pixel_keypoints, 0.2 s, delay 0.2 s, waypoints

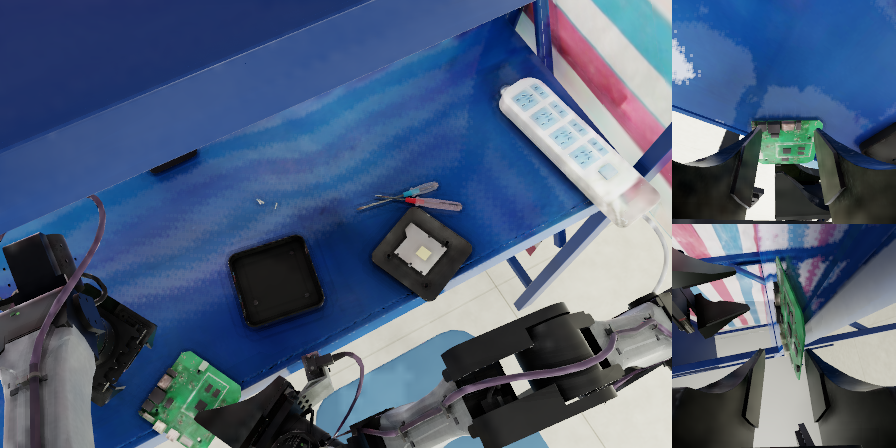R -156 251 791, -83 -40 40, 15 52 84, 41. L -260 173 776, -16 26 95, 51 -80 31, 54. Camera 841, 0 -42 -91

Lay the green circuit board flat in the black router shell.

R455863504377792527383797484 L223722372287656387258728413
